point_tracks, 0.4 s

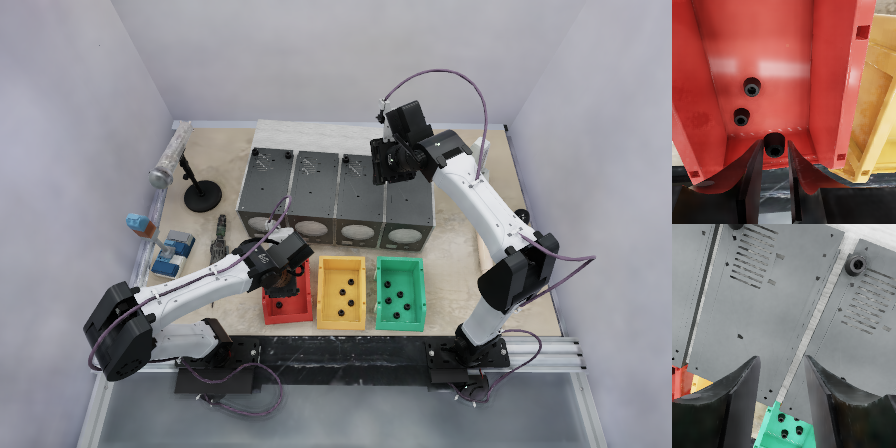R 113 -114 879, -28 -9 96, 95 -20 26, 37. L -121 168 918, 7 19 98, 99 -9 -5, 17. Camera 970, 1 -47 -88
0: (406.0, 174.6, 0.765)
1: (372.0, 178.6, 0.872)
2: (393.5, 174.8, 0.887)
10: (277.0, 290.2, 0.801)
11: (295.1, 290.2, 0.917)
12: (280.6, 291.4, 0.919)

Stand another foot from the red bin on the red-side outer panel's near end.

0: (391.7, 204.3, 0.738)
1: (363.8, 206.1, 0.852)
2: (387.5, 203.4, 0.861)
10: (267.5, 263.9, 0.763)
11: (287.5, 268.3, 0.879)
12: (274.9, 268.2, 0.882)
